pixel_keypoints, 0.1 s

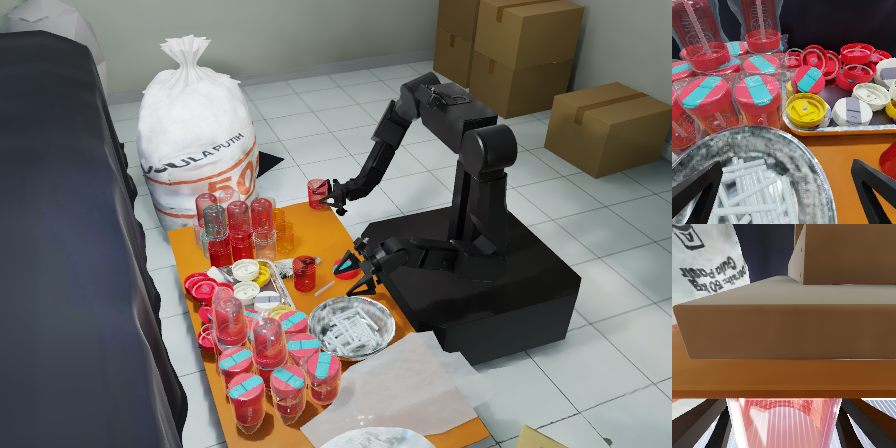R -65 -102 2306, -94 22 -28, 35 53 -77, 69. L 22 161 1725, -86 50 -5, -34 -51 79, 99. Camera 1268, 0 -83 -56

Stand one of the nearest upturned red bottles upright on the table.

R512450500478450502488469498 L545554500501569498514605502
